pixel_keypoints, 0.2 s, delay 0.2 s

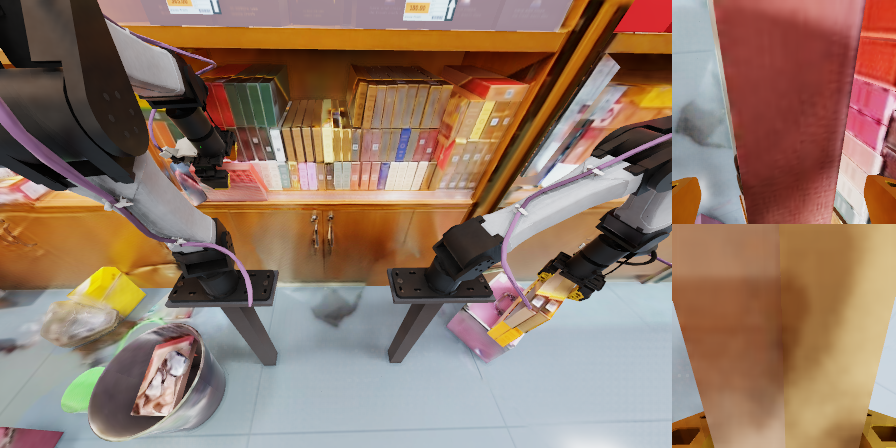R 632 179 627, 0 72 69, 57 57 -59, 50. L -282 -140 575, 0 39 92, -1 -92 39, 79. Camera 928, 1 -73 -69

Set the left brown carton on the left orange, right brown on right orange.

R750557507711589487722600527 L372373523400399520392449515
